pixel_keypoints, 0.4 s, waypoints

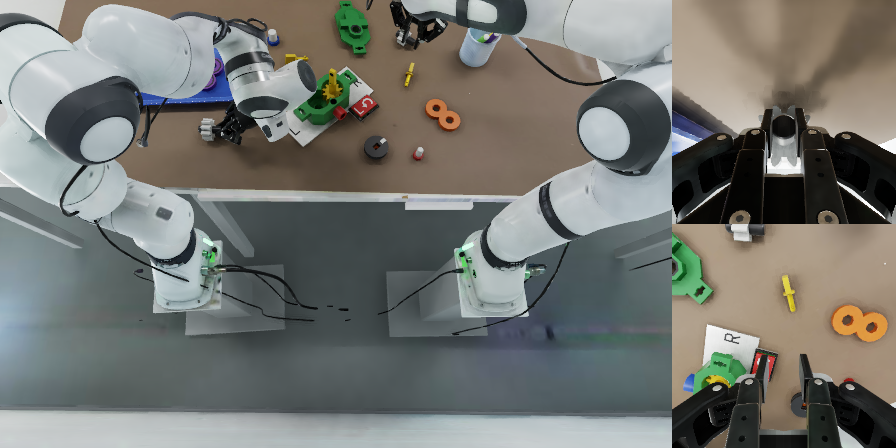R 180 -439 992, -3 28 96, 85 52 -12, 30. L -305 -249 1102, -72 18 66, -5 95 -31, 20. Camera 1001, 1 -31 -95

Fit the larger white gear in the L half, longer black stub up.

R586167500565219501585235500 L412322471388355482389346476
